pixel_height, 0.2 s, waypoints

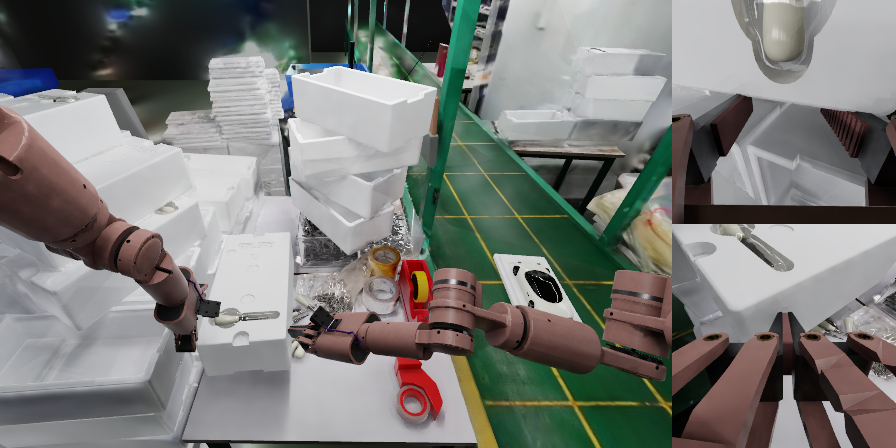R -82 556 372, -68 58 44, 53 -1 85, 0. L -277 550 388, -17 92 36, 2 37 -93, 61. Base. Camera 752, 0 61 79, 100 0 0

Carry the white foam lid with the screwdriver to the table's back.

R296332196 L199324202500500500499 B510502500
